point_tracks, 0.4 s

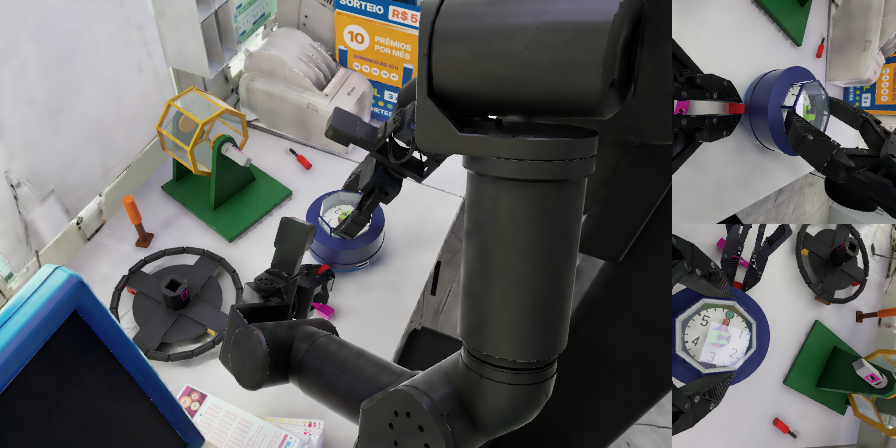R 7 -14 1015, -49 49 72, 16 -76 63, 92. L -26 90 999, 32 -13 94, 91 32 -26, 14. Camera 847, 0 -64 -77
0: (376.2, 179.8, 0.928)
1: (335.0, 240.4, 0.980)
2: (344.8, 193.5, 1.050)
10: (294.8, 290.8, 0.886)
11: (329.8, 278.0, 0.994)
12: (312.4, 271.3, 1.004)

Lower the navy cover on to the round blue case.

0: (376.4, 181.7, 0.925)
1: (334.0, 238.0, 0.983)
2: (346.7, 196.3, 1.046)
10: (294.8, 291.0, 0.886)
11: (326.5, 276.9, 0.996)
12: (315.3, 272.7, 1.002)
